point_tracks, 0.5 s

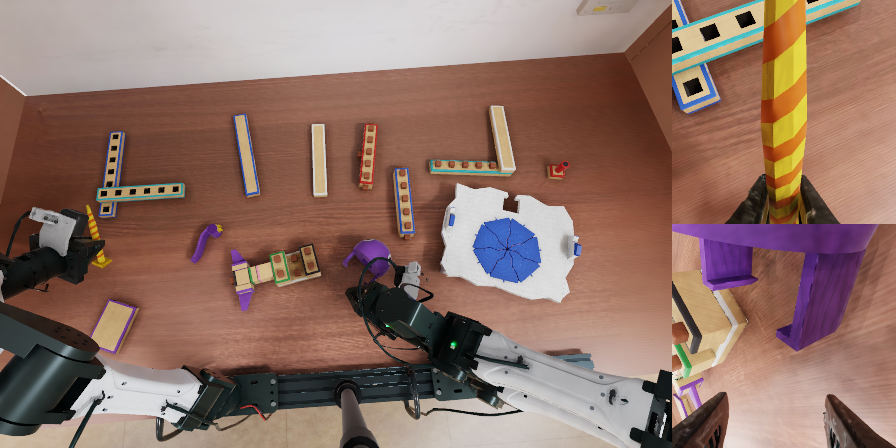R 45 149 721, -58 -14 80, 58 61 53, 46. L -481 38 721, 23 -31 92, 93 33 -13, 11. Camera 786, 0 -32 -95
0: (402.5, 320.2, 0.625)
1: (349.3, 290.3, 0.703)
2: (367.5, 306.9, 0.738)
10: (35.2, 268.1, 0.611)
11: (102.1, 245.5, 0.719)
12: (88.7, 240.2, 0.723)

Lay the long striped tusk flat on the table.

0: (402.5, 320.2, 0.625)
1: (349.2, 290.2, 0.703)
2: (367.6, 306.9, 0.738)
10: (81.1, 222.3, 0.635)
11: (119.7, 245.6, 0.746)
12: (110.9, 242.5, 0.747)
